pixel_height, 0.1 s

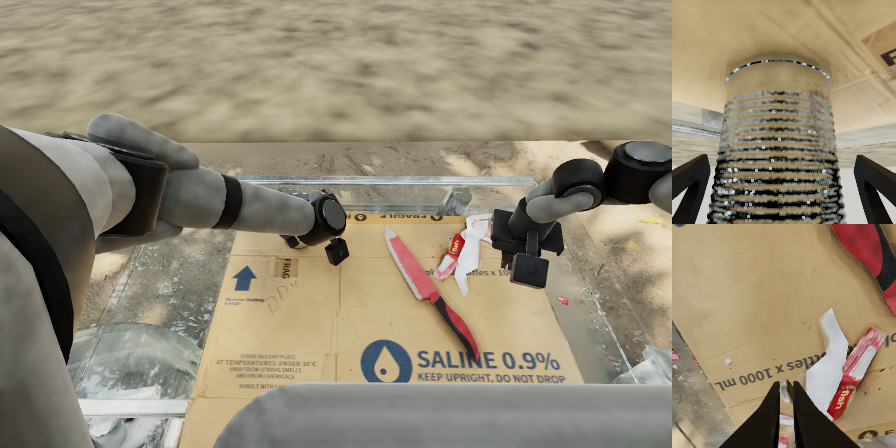R 303 478 363, 1 100 1, -94 1 34, 8. L -89 526 514, -48 73 49, -71 0 -70, 89. Base. Camera 586, -1 72 69, 100 1 0

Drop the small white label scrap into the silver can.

R507263108500500500492 L298222061500500500501
